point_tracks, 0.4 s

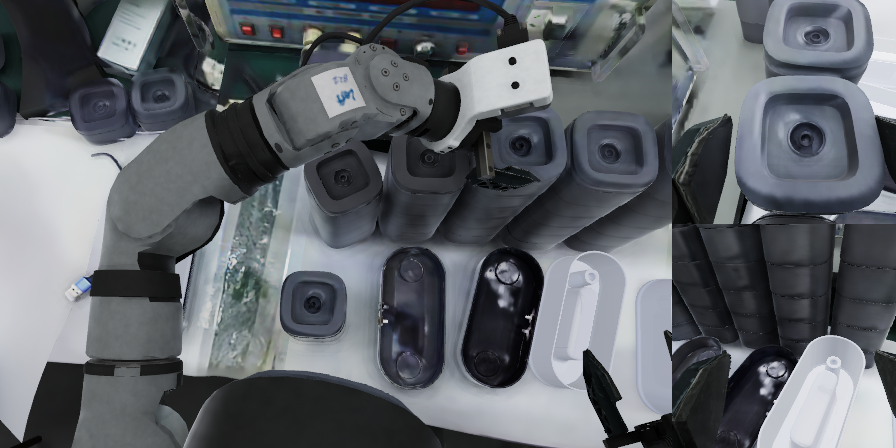R 289 125 515, -23 -83 50, 97 -20 11, 80. L 175 -81 488, 86 11 50, 2 97 -26, 79. Camera 708, 0 -25 -97
0: (702.5, 484.5, 0.455)
1: (584.7, 363.1, 0.510)
2: (677.6, 340.4, 0.521)
10: (423.7, 108.0, 0.429)
11: (530.7, 187.2, 0.476)
12: (518.2, 88.5, 0.501)

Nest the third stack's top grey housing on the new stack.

0: (702.5, 484.5, 0.455)
1: (584.8, 363.1, 0.510)
2: (677.7, 340.4, 0.521)
10: (423.3, 109.9, 0.433)
11: (527.6, 179.8, 0.482)
12: (518.6, 100.6, 0.503)
